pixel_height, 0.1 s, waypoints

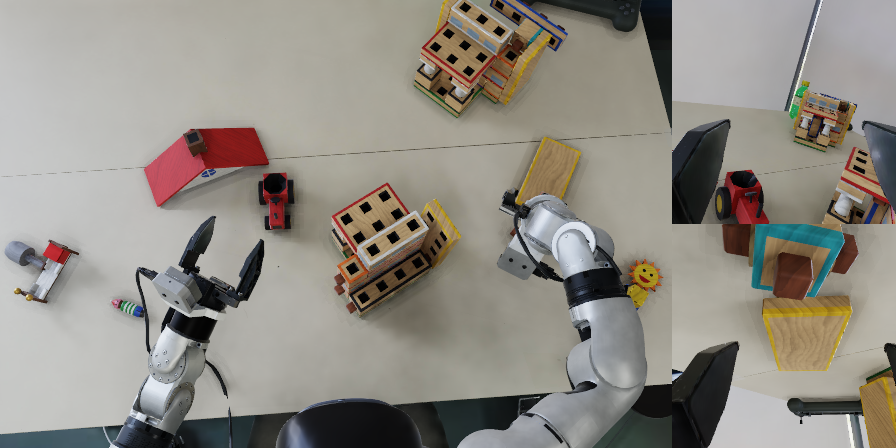R 304 894 318, 23 87 45, -88 -2 48, 83. L -131 775 240, 42 -25 87, 84 -26 -48, 75. Camera 950, 0 95 31, 100 0 0

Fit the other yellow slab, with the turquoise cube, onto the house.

R538208042500500500499 L234236175499500501501
